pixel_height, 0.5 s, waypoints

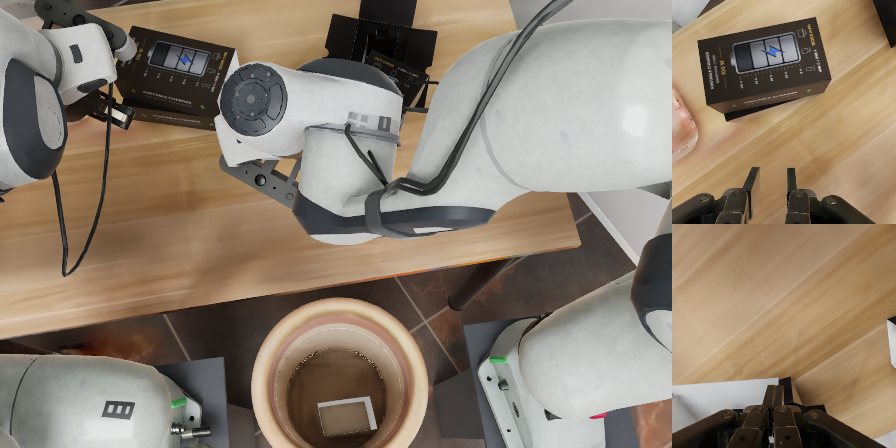R -30 854 412, 12 93 34, -87 -6 49, 2. L -309 794 425, 13 96 26, 89 0 -45, 26. Camera 1013, 0 95 31, 100 0 0

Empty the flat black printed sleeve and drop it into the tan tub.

R324144156499467504498 L117116217500500500501
